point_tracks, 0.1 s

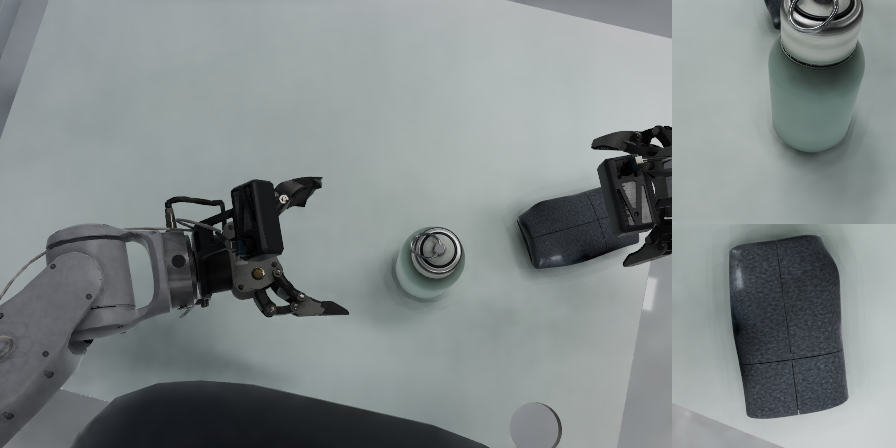R 286 -19 876, -57 24 78, -17 -97 18, 121. L 2 23 854, 96 -14 22, 19 96 -22, 121. Camera 990, 0 -20 -98
0: (715.0, 171.8, 0.782)
1: (624.4, 271.2, 0.863)
2: (593.9, 141.6, 0.888)
10: (221.4, 264.6, 0.827)
11: (351.7, 314.1, 0.839)
12: (325.3, 181.5, 0.869)

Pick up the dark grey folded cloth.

0: (710.2, 167.2, 0.784)
1: (625.1, 270.0, 0.865)
2: (587.8, 142.2, 0.891)
10: (228.6, 269.0, 0.832)
11: (356.6, 321.6, 0.844)
12: (334.0, 188.5, 0.873)
